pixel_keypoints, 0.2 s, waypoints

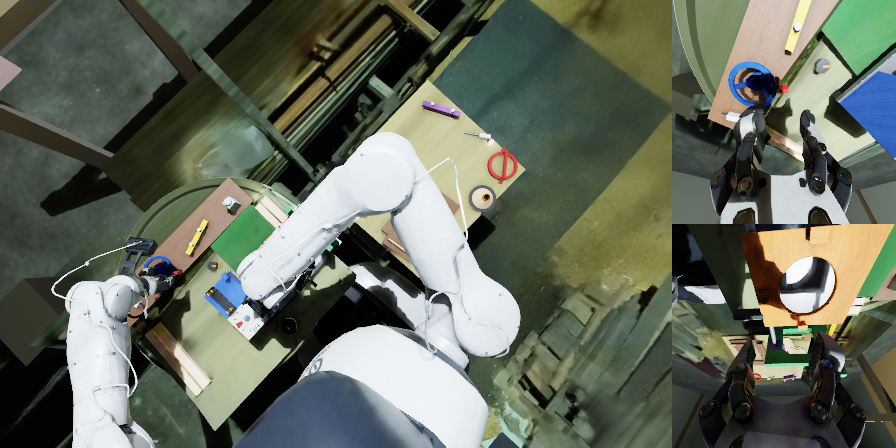R -120 112 902, 6 4 100, -72 -69 7, 77. L -491 154 952, 2 -4 100, 100 9 -1, 44. Camera 1132, 0 -10 -99

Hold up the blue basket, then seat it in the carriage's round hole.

R453588500474602499447560501 L302595500338583500319579500
